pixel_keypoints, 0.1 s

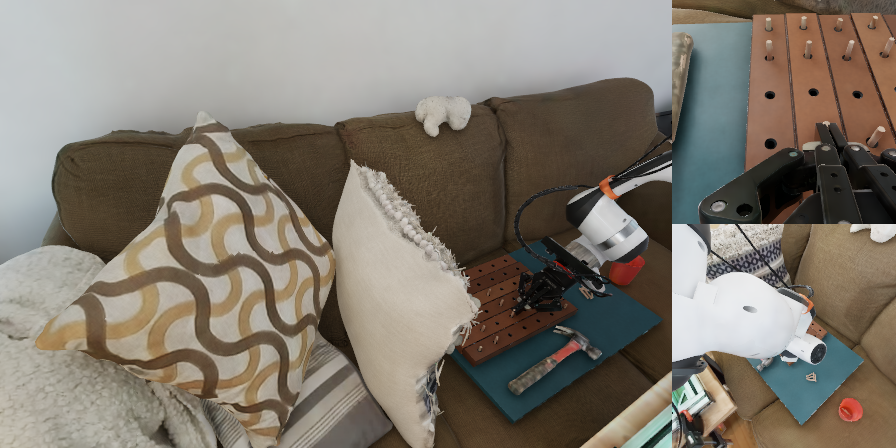R 459 216 1063, -77 64 4, -43 -57 70, 4. Camera 880, 5 -80 -60

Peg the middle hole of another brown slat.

R718584501683631504678625499
